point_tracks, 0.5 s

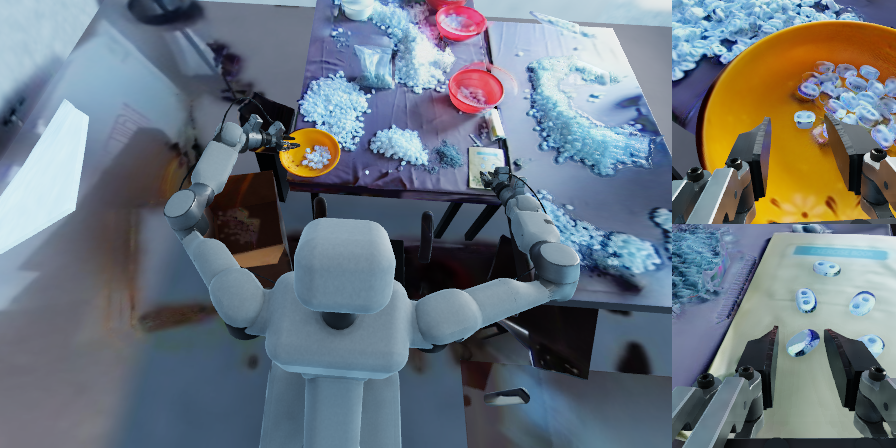R 601 -205 1416, -5 -50 86, 100 -4 3, 33. L -162 -327 1409, 65 -9 75, 54 75 -38, 35. Camera 1174, 1 -46 -89
0: (498.4, 185.3, 1.313)
1: (478.6, 173.4, 1.415)
2: (491.5, 172.9, 1.417)
10: (272.1, 139.9, 1.319)
11: (299.1, 147.0, 1.399)
12: (292.3, 138.0, 1.419)

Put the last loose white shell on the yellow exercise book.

0: (509.5, 188.1, 1.233)
1: (487.6, 175.3, 1.336)
2: (501.6, 174.9, 1.337)
10: (272.0, 139.9, 1.319)
11: (299.1, 147.1, 1.399)
12: (292.2, 137.9, 1.420)
